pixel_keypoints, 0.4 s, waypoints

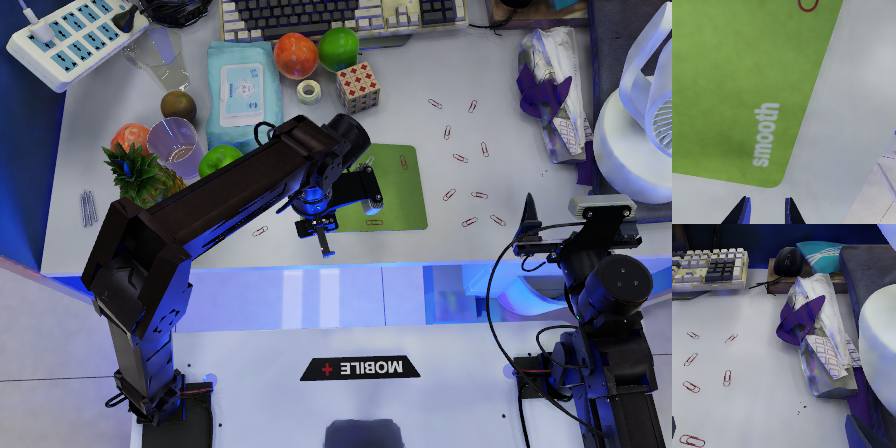R 326 -35 800, -5 -84 53, 100 -5 3, 88. L -39 -7 876, -3 33 94, 27 91 -31, 19. Camera 871, -1 -32 -95

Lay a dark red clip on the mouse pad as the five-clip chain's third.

R748574500 L416459511431517510417485509
